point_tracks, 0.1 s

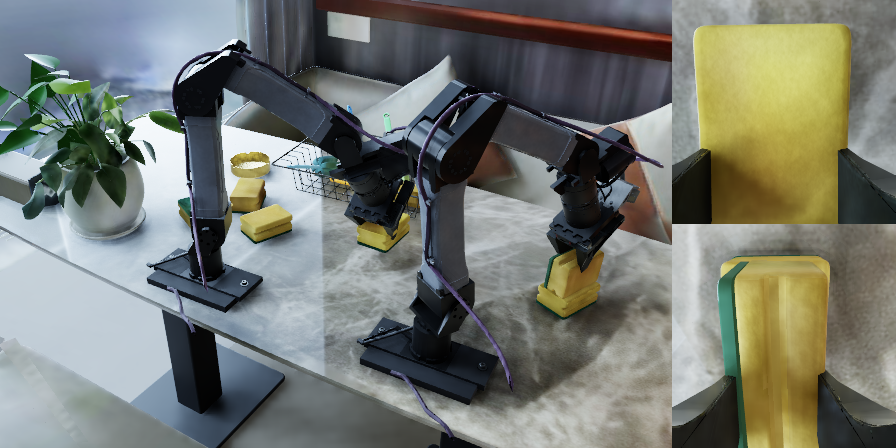R 424 65 1169, 37 63 68, 56 43 -71, 34. L 87 8 1286, 34 38 86, 84 28 -46, 56. Camera 757, 0 -85 -52
0: (566.3, 217.8, 1.087)
1: (563.2, 254.0, 1.188)
2: (588.4, 268.2, 1.150)
10: (361.5, 202.9, 1.183)
11: (397.8, 233.9, 1.268)
12: (363.8, 222.7, 1.303)

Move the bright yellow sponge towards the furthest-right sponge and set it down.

0: (566.3, 217.8, 1.087)
1: (565.9, 255.5, 1.184)
2: (585.6, 266.6, 1.154)
10: (382.1, 200.9, 1.185)
11: (417.9, 234.5, 1.263)
12: (390.8, 222.5, 1.300)
